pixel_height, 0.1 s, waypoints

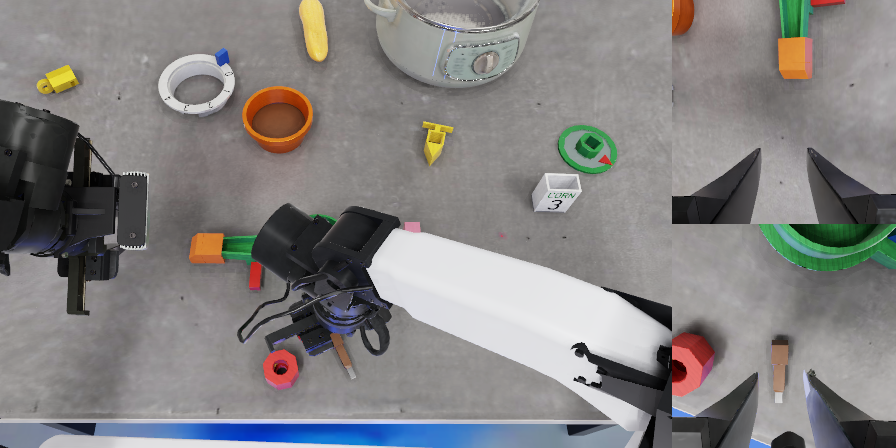R 13 640 198, -3 100 7, 91 -1 42, 28. L -226 543 275, 14 91 40, -1 41 -91, 28. Camera 706, 1 89 46, 100 -2 0

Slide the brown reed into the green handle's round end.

R337332048500500500501 L121231162500499500499
